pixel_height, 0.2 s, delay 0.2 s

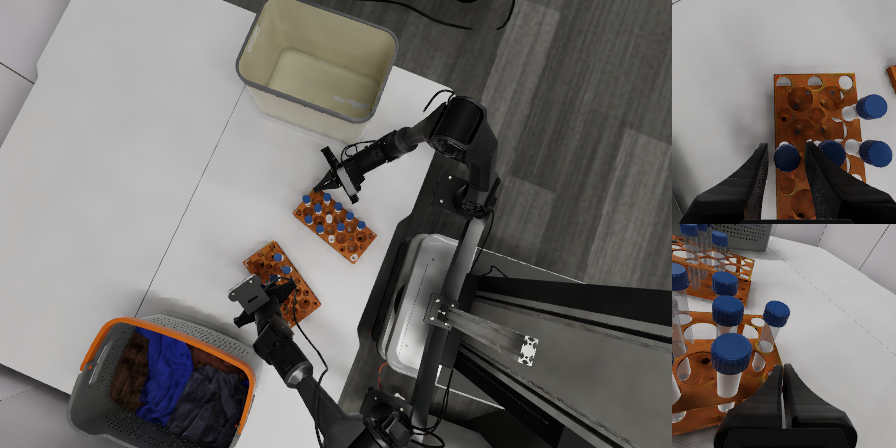R -34 962 216, -83 40 -38, -51 -28 81, 0. L -171 928 -50, -28 88 39, 82 0 57, 31. Camera 1033, 1 99 12, 100 -1 0

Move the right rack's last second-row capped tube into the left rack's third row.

R320189061500500496500 L266285155500505500499
